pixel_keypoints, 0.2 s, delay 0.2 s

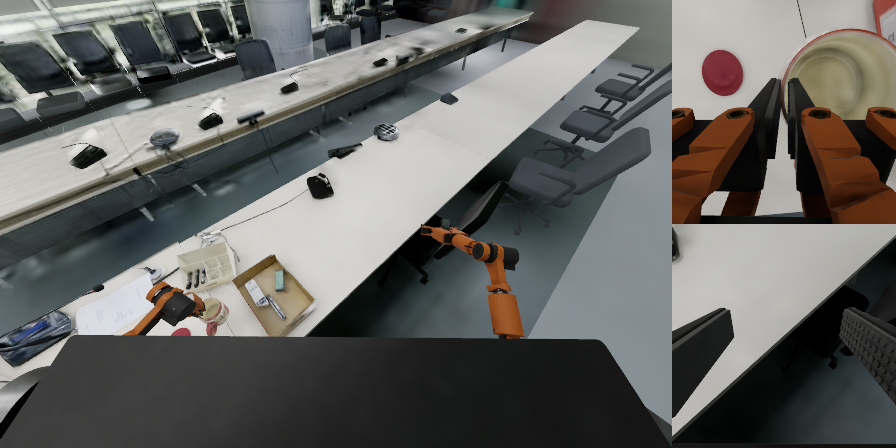R 398 13 936, 0 -20 98, 100 4 1, 73. L -509 331 831, -21 50 84, 88 -29 39, 5. Base. Camera 1043, 0 -61 -79

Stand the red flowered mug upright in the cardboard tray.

R608515500 L371616515381625511378626516 B500500500
